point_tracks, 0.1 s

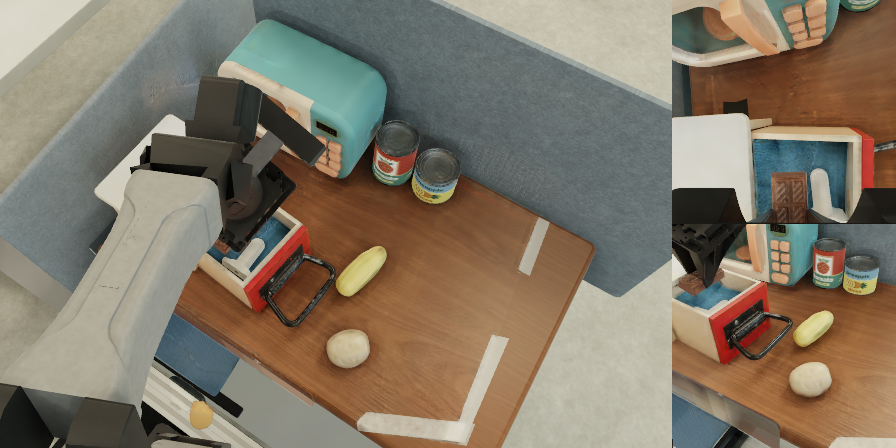R -132 5 707, 4 5 100, 76 64 -6, 27. Camera 747, 0 -44 -90
0: (202.1, 223.1, 0.587)
1: (214.3, 215.8, 0.708)
2: (243.1, 240.5, 0.705)

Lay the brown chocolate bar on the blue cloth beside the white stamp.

0: (204.4, 215.0, 0.589)
1: (225.1, 214.8, 0.710)
2: (237.0, 225.4, 0.709)
